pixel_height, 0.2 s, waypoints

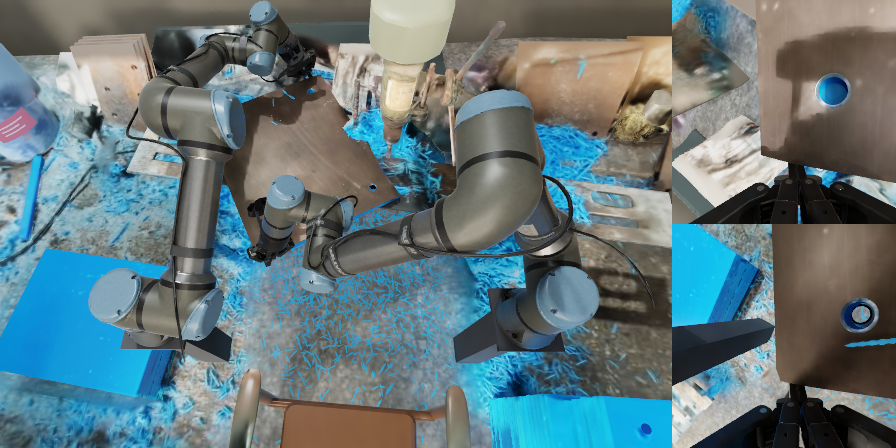R -212 985 382, -29 95 -14, 85 33 41, 1. L -114 980 1086, 36 91 18, -82 40 -40, 1. Camera 1005, -2 89 45, 100 2 0

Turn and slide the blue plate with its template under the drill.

R265261020500502500499 L313077023500502500499
